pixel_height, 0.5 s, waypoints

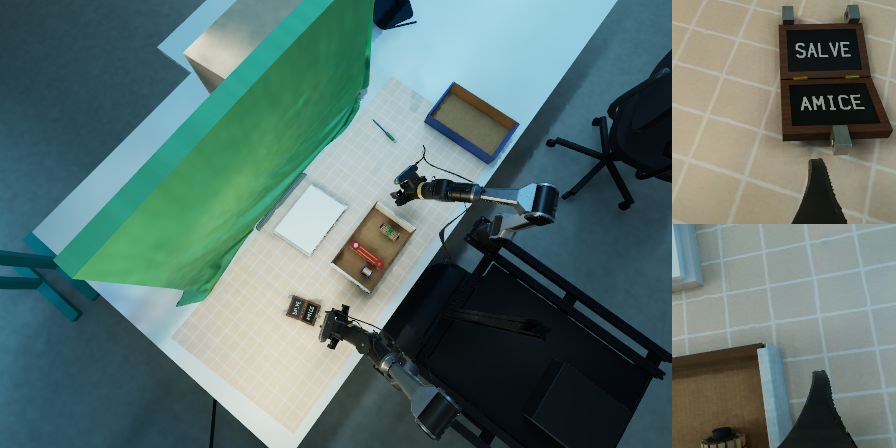R 232 1103 359, -45 85 27, 70 15 70, 47. L -30 1140 -98, -59 77 22, 35 1 94, 44. Camera 1218, 0 98 21, 100 0 0

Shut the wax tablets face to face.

R397163118517506516494 L326320078500500500499
